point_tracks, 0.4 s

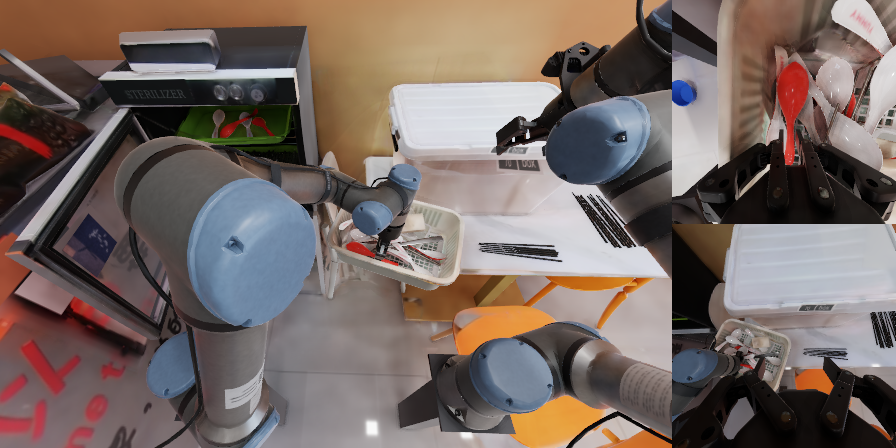R 386 -151 562, 3 20 98, 100 3 -4, 88. L 135 98 846, -9 68 73, 29 -68 67, 20. Camera 760, -2 -64 -77
0: (566.4, 118.1, 0.445)
1: (493.8, 151.2, 0.565)
2: (546.5, 152.4, 0.560)
10: (387.6, 229.7, 0.759)
11: (380.1, 250.3, 0.859)
12: (377.7, 260.1, 0.832)

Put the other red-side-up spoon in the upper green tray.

10: (387.1, 231.2, 0.763)
11: (379.6, 251.5, 0.864)
12: (377.3, 261.3, 0.837)
